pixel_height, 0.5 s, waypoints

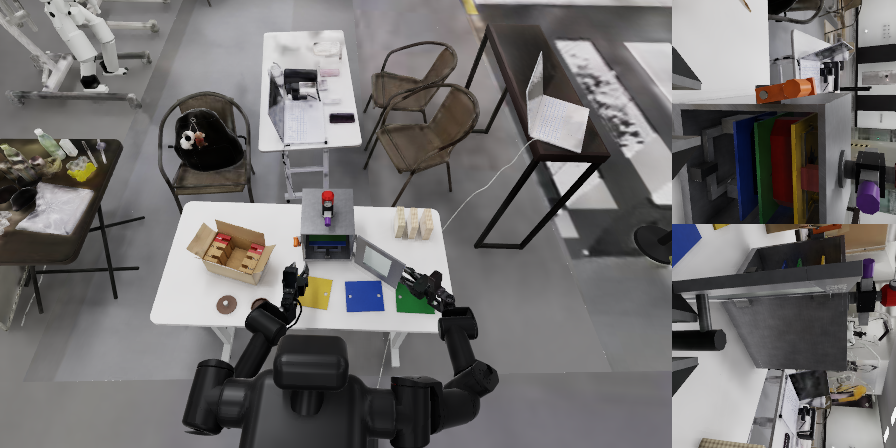R 288 1284 632, -68 20 71, 72 0 69, 26. L -110 1244 631, 13 34 93, 99 -2 -13, 36. Camera 1380, 2 83 56, 100 -2 0

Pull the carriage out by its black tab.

R409277103500500500501 L321263082483489502503
